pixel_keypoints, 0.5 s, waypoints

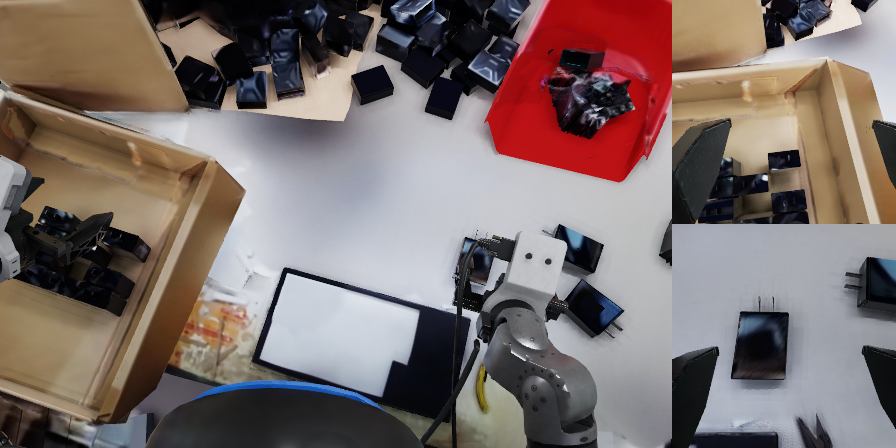R 200 57 698, 15 -41 90, 96 28 -4, 82. L -266 -22 578, 36 -45 82, 90 41 -17, 82. Camera 753, 0 -33 -94

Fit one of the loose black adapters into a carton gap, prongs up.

R644655511601562517682601509
